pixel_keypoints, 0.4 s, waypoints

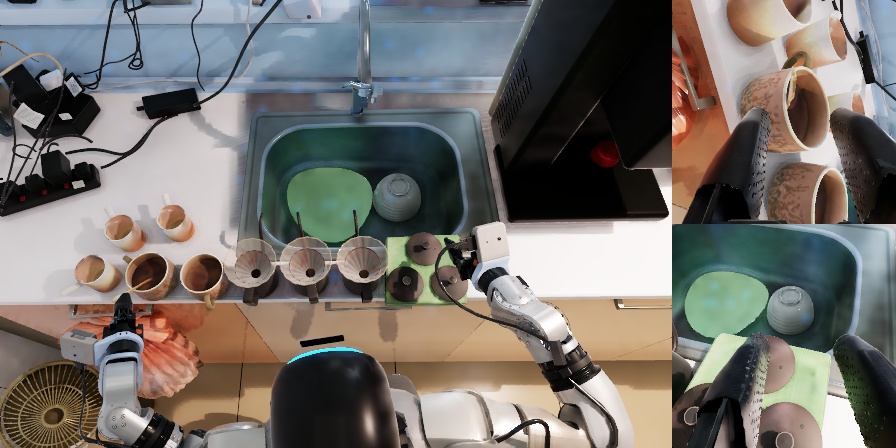R 227 29 761, -22 -55 81, 97 -23 10, 39. L -390 156 781, -36 -50 79, 21 -87 -45, 34. Camera 862, -3 -44 -90

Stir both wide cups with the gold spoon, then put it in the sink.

R660590500608531500641518501 L287701501289610500289647503
